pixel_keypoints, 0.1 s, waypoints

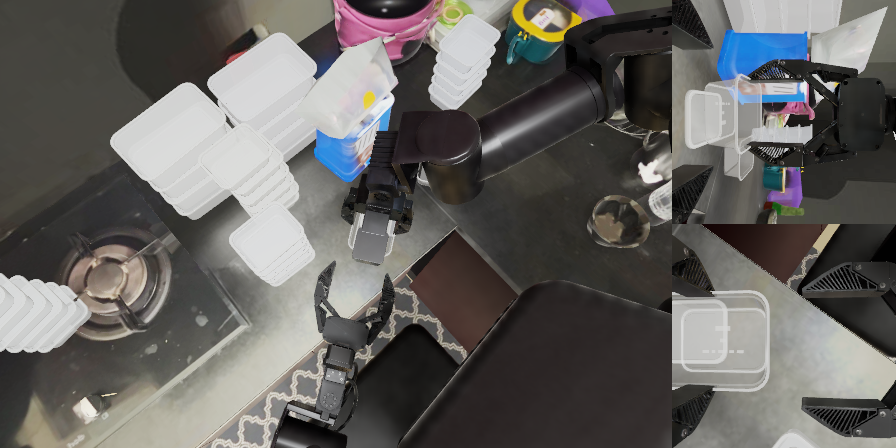R 75 0 843, 0 32 95, -97 -23 8, 77. L 50 77 835, 24 -92 32, 97 23 -8, 97. Camera 891, 0 -32 -95

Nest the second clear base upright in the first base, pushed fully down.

R559434521573478519530464517 L510663465557578467494557468
